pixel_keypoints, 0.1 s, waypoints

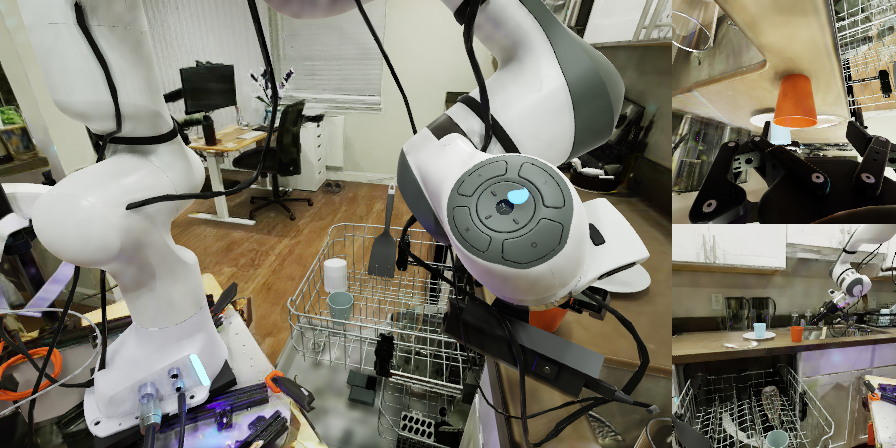R 290 98 467, 54 32 78, -73 -28 62, 88. Camera 410, 0 -89 -46

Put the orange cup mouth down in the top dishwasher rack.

R694596496748636494665584497
